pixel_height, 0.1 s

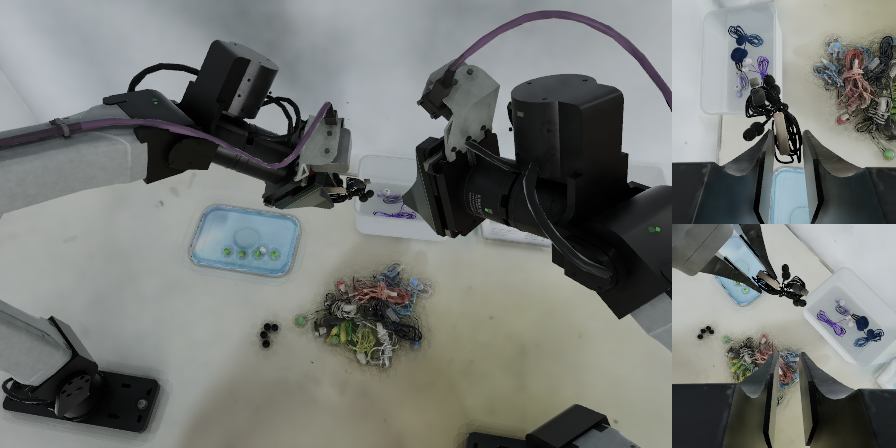R 90 447 324, -58 49 65, 75 3 66, 16. L -9 535 386, 83 56 3, -12 23 -97, 23. Camera 715, 0 85 53, 100 0 0

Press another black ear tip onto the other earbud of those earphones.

R456205253494514499500 L349178172496486516489
